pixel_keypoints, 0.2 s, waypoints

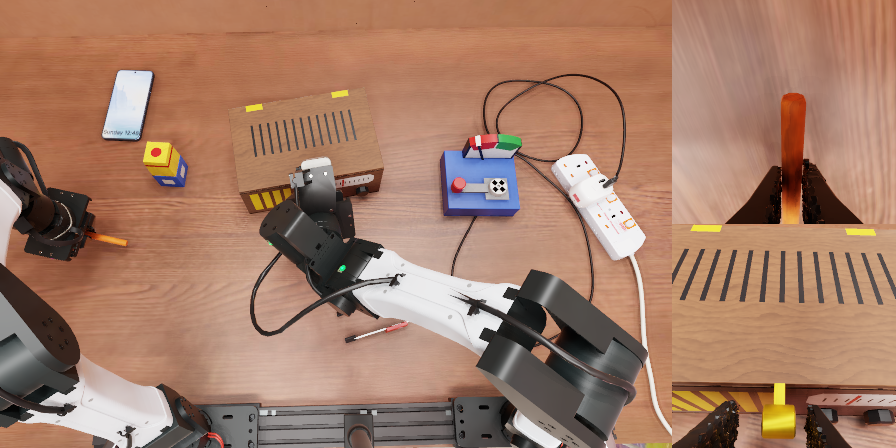R -38 -49 746, -14 -58 80, 98 -18 4, 36. L -417 16 773, -3 22 97, 21 -95 23, 9. Camera 792, 0 -32 -95

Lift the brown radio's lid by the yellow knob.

R488517502461455502495447503 L235488464268481468262501474
